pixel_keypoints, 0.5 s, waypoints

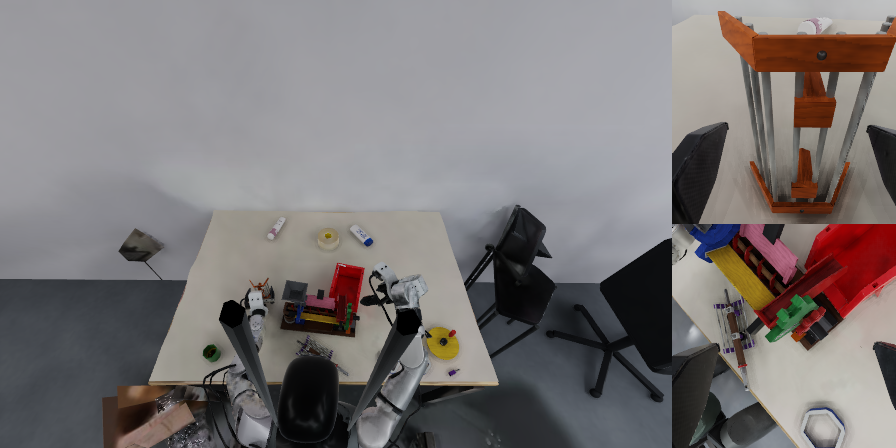R 112 228 860, -60 35 72, 68 -25 69, 82. L -304 263 1101, -14 -62 77, 99 -8 11, 81. Camera 1061, 1 -65 -76

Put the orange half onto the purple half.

R564598500525619500544598500 L423635499430595496421597503
